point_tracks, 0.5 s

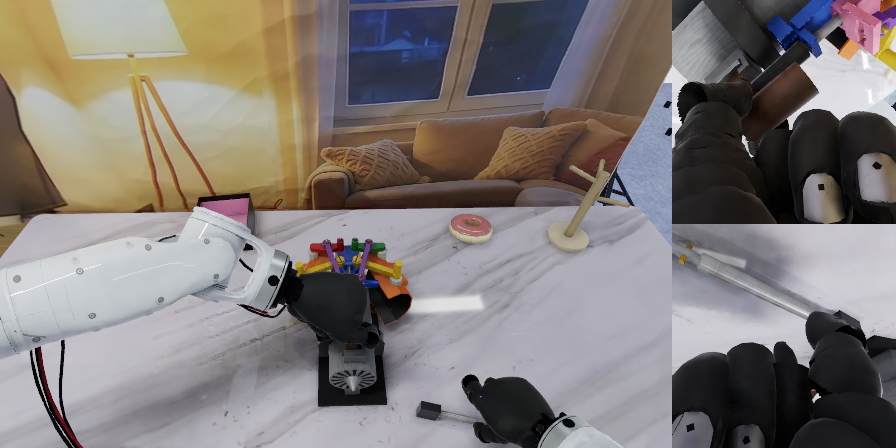R 224 301 621, -30 64 71, -18 69 -70, 25, tips -55 -113 190, -44 -147 200, -50 -116 104, -25 -109 113, -14 -106 108. L 24 159 587, 27 68 68, 96 -22 -16, 23, tips -18 119 208, -7 141 206, -23 116 122, -2 109 119, 11 106 111. Camera 703, -2 -71 -70
0: (526.7, 387.9, 0.536)
1: (476.6, 399.9, 0.636)
2: (478.6, 428.9, 0.605)
3: (-0.055, -0.113, 0.190)
4: (-0.044, -0.147, 0.200)
5: (-0.050, -0.116, 0.104)
6: (-0.025, -0.109, 0.113)
7: (-0.014, -0.106, 0.108)
10: (329.8, 284.2, 0.505)
11: (366.4, 327.8, 0.583)
12: (338.3, 333.1, 0.590)
13: (-0.018, 0.119, 0.208)
14: (-0.007, 0.141, 0.206)
15: (-0.023, 0.116, 0.122)
16: (-0.002, 0.109, 0.119)
17: (0.011, 0.106, 0.111)

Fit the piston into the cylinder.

0: (523.1, 391.2, 0.545)
1: (474.9, 402.3, 0.646)
2: (477.0, 433.0, 0.613)
3: (-0.054, -0.114, 0.190)
4: (-0.044, -0.146, 0.200)
10: (330.3, 285.3, 0.503)
11: (358.5, 329.4, 0.585)
12: (345.5, 331.9, 0.588)
13: (-0.019, 0.119, 0.208)
